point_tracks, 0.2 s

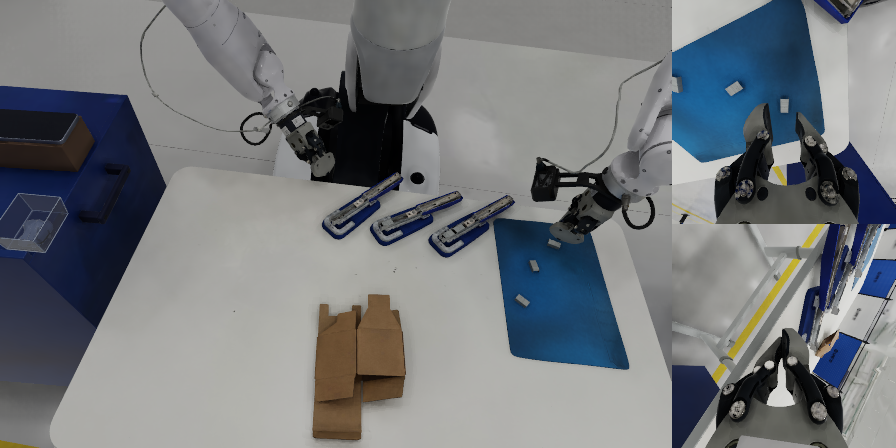R -25 -118 950, 56 80 21, 49 -11 -86, 0. L 449 11 841, -22 51 83, 43 -72 55, 27. Camera 729, 3 -59 -81
0: (293.9, 125.5, 0.924)
1: (322.9, 172.2, 0.958)
2: (327.1, 170.3, 0.941)
10: (608.7, 195.1, 0.741)
11: (564.6, 220.9, 0.854)
12: (561.4, 238.2, 0.828)

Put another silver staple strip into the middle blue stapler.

0: (293.9, 125.5, 0.924)
1: (322.9, 172.3, 0.959)
2: (327.1, 170.3, 0.941)
10: (610.1, 198.2, 0.742)
11: (565.8, 223.1, 0.855)
12: (562.4, 240.4, 0.830)
